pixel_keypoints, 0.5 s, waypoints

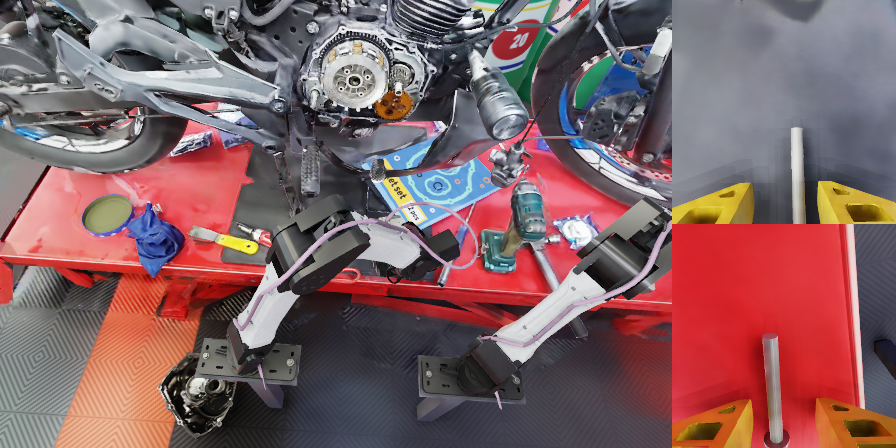R 602 138 927, -2 56 83, -26 80 -55, 27. L 125 78 952, -15 -4 99, 97 -18 14, 28. Camera 856, 1 -55 -84

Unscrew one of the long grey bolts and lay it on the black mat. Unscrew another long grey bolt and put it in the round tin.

R783549504752580495753591511 L567557506557547503549549508
